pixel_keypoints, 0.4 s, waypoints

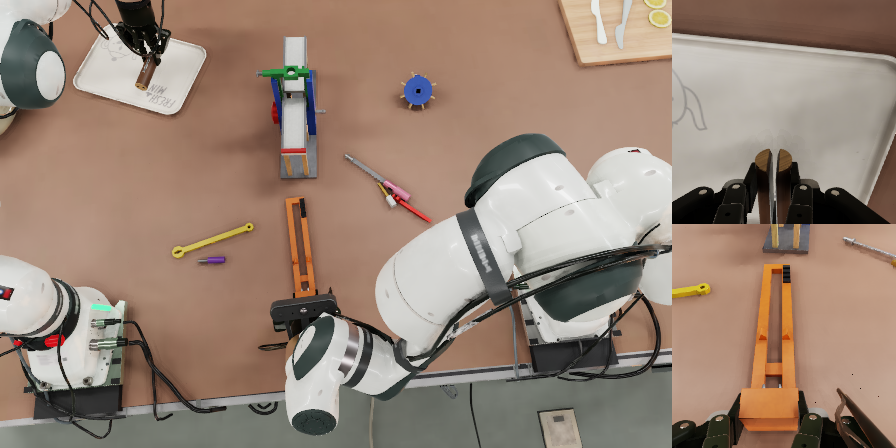R -65 160 1067, -9 -42 90, 99 -14 4, 45. L -472 -422 1253, -5 56 83, 98 20 -8, 30. Camera 1088, -1 -33 -94

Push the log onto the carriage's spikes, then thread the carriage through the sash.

R473660500465610501476608499 L303204430321271437314269435
